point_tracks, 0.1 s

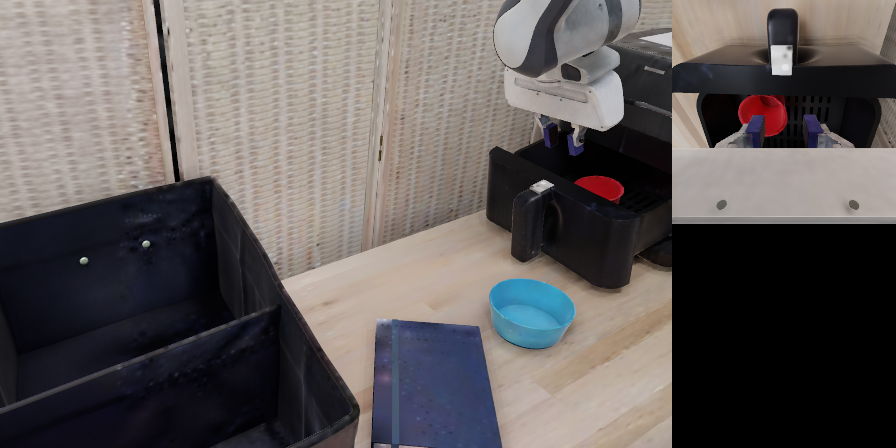R 357 -129 945, 28 80 53, -47 -36 80, 37. Camera 551, 2 -87 -50
0: (556.5, 70.6, 0.882)
1: (577.8, 146.7, 0.922)
2: (549.7, 137.6, 0.968)

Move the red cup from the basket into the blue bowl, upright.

0: (559.2, 77.9, 0.903)
1: (579.5, 153.9, 0.937)
2: (552.0, 146.0, 0.983)
